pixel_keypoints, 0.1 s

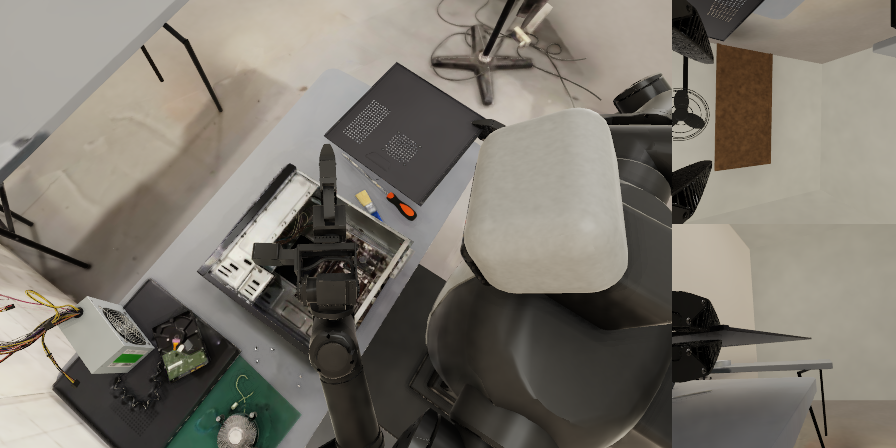R 395 -280 1034, -91 -42 8, -9 38 92, 4. L -16 -128 681, -4 -94 35, 0 -35 -94, 92. Camera 985, 0 -35 -93

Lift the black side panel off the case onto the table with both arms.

R699408508661375529660380521 L494487500491372500492420500
